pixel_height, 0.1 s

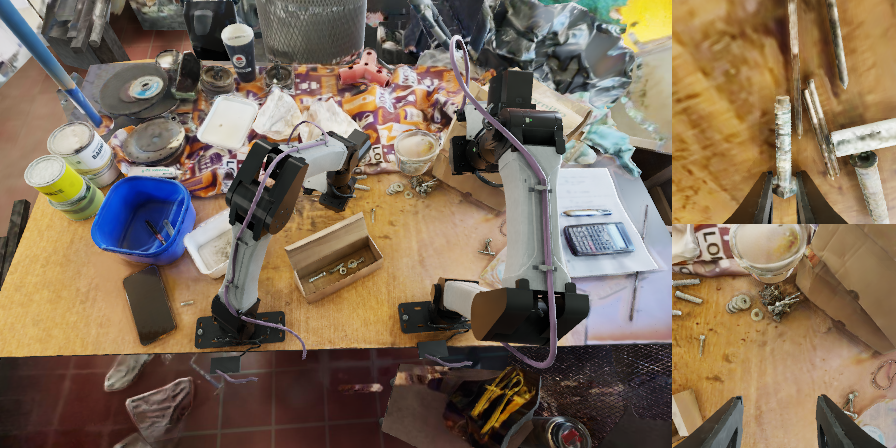R 252 599 448, -3 88 47, 100 -1 7, 37. L 3 861 491, -1 100 0, 40 0 92, 12. Camera 874, 0 89 45, 100 0 0

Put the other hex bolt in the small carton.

R463161276500500500501 L338205032500505501496
